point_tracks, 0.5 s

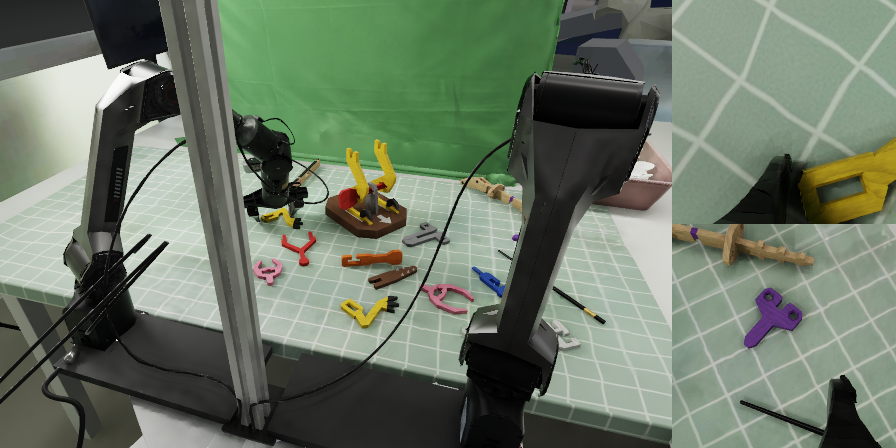R 412 -54 757, 36 47 80, 75 36 -55, 33. L -145 -27 1010, -15 46 88, 95 -17 25, 74. Camera 531, 0 -84 -54
0: (576.1, 152.1, 0.661)
1: (554.6, 188.6, 0.772)
2: (586.4, 198.5, 0.742)
10: (275.7, 185.0, 0.905)
11: (293.9, 209.1, 1.022)
12: (254.3, 215.8, 0.998)

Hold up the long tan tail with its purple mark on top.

0: (555.2, 155.5, 0.741)
1: (547.1, 189.1, 0.847)
2: (573.9, 198.1, 0.813)
10: (275.8, 184.8, 0.905)
11: (294.3, 209.0, 1.022)
12: (254.1, 215.8, 0.998)
